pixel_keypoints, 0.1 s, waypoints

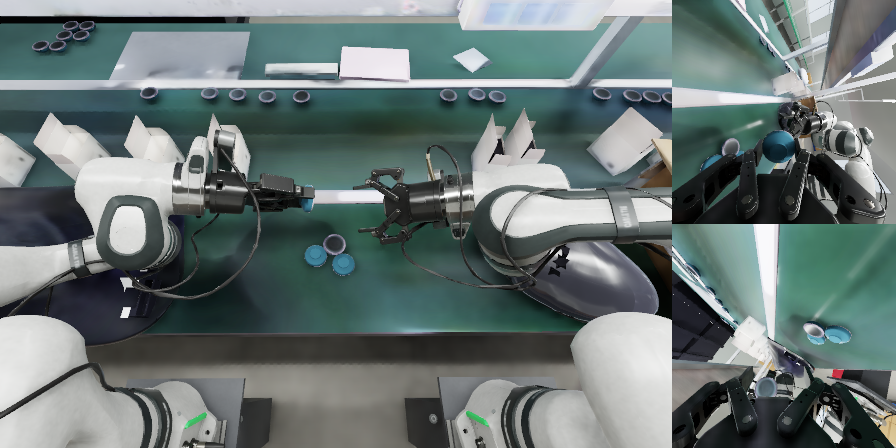R 44 -30 646, -89 8 46, 13 99 7, 85. L -58 -50 601, 94 4 34, 34 -24 -91, 53. Camera 704, 0 -46 -89

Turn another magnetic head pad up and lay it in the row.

R556463454497425446495499434 L409455500476456524472465464
